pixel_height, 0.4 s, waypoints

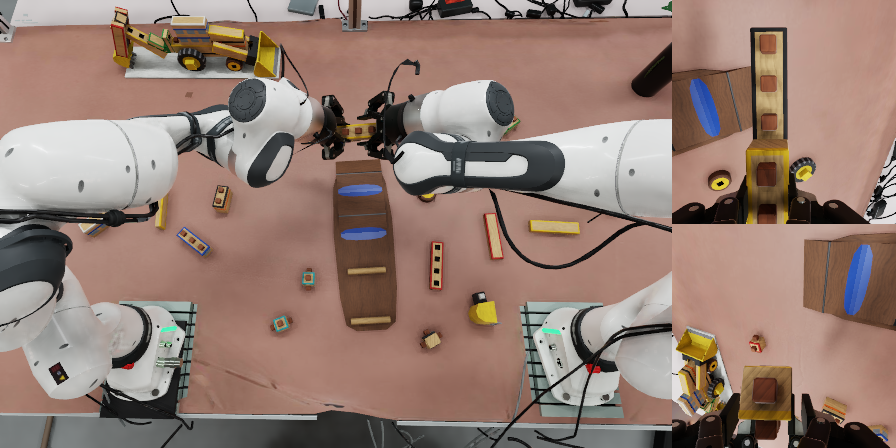R 39 796 482, -56 76 33, -2 39 -92, 54. L 0 818 491, 43 84 34, 1 -38 93, 32. Camera 1057, -2 95 31, 100 3 0

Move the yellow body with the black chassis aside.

R363132262500500500457 L345133239500500500468
